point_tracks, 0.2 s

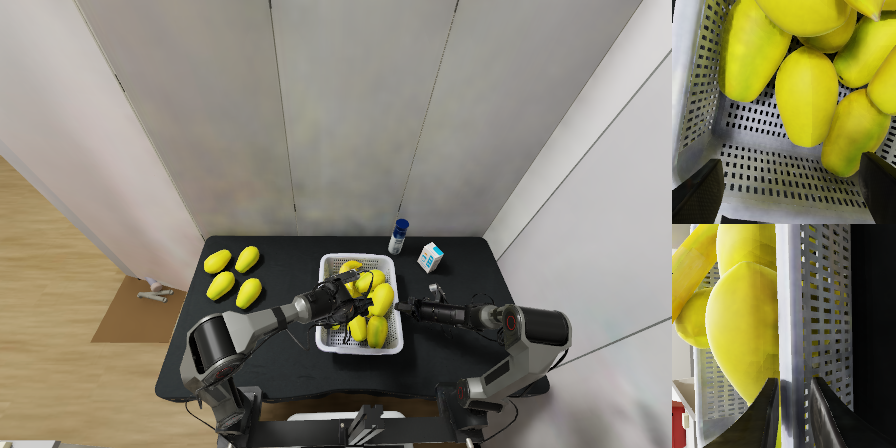R 205 268 923, -79 5 61, 53 56 63, 14. L 29 265 829, 12 48 87, 95 -31 4, 76. Camera 977, 3 -64 -76
0: (437.4, 312.7, 0.850)
1: (397.7, 305.4, 0.913)
2: (401.9, 309.5, 0.934)
10: (341.7, 306.5, 0.725)
11: (361.7, 310.7, 0.831)
12: (330.0, 321.5, 0.827)

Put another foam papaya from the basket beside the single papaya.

0: (437.6, 312.9, 0.850)
1: (398.6, 306.2, 0.917)
2: (401.8, 309.2, 0.933)
10: (345.9, 306.8, 0.723)
11: (365.7, 309.2, 0.830)
12: (334.2, 321.0, 0.827)
